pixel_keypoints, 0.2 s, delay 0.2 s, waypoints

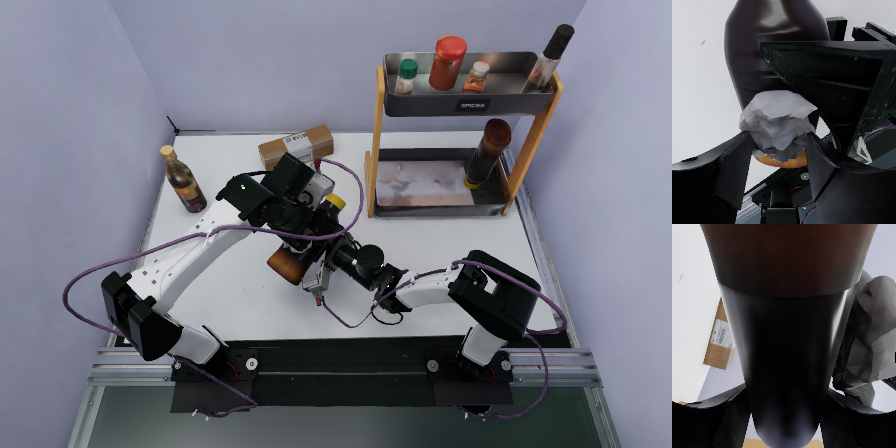R -37 -4 890, -77 -51 38, -25 -31 -92, 55. L -83 26 837, 31 14 94, 76 56 -33, 49. Camera 949, 0 -51 -86

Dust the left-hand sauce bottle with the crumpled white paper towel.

R525535497488496475484489514 L411554483444564494436554477
